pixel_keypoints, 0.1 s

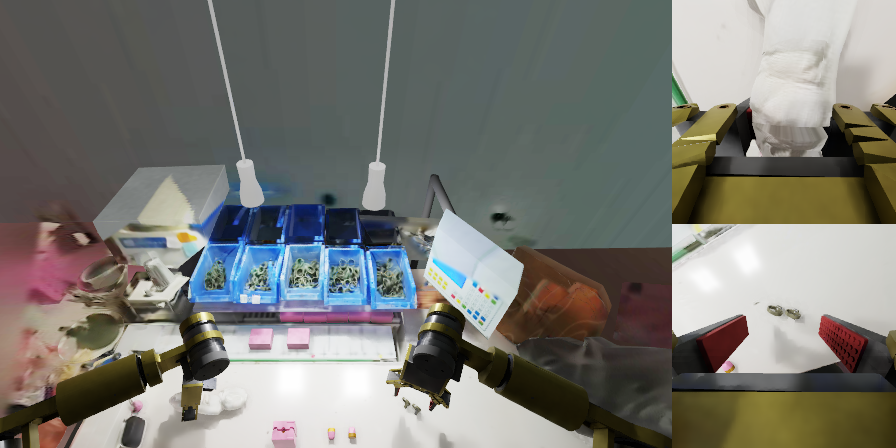R 190 426 781, 0 75 66, 92 25 -29, 76. L -369 460 810, -30 76 57, 24 64 -73, 38. Base. Camera 905, 0 -75 -66

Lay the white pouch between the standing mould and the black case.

R585729504555749503597774503 L356739503350802484353747513
